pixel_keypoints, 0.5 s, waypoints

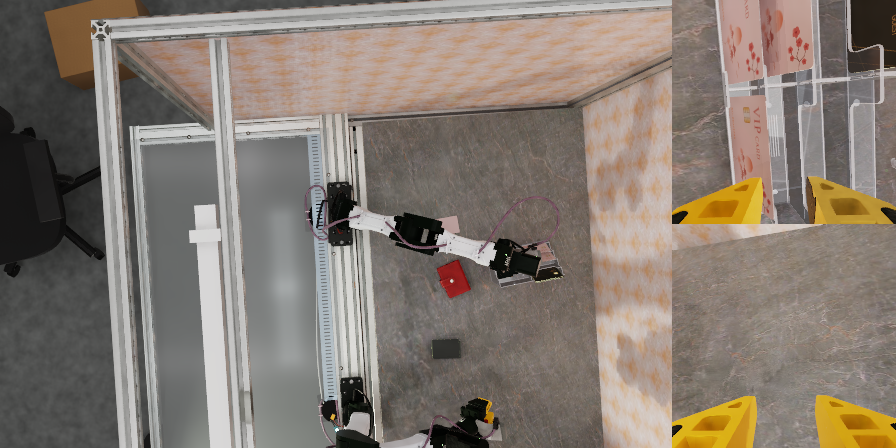R 444 540 1850, 73 -32 60, 21 94 25, 31. L 522 114 1923, 35 12 93, 16 97 -18, 23. Camera 2000, 2 0 -100

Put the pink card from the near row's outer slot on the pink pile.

R626808500650763499653789501 L668551500674564500670540500
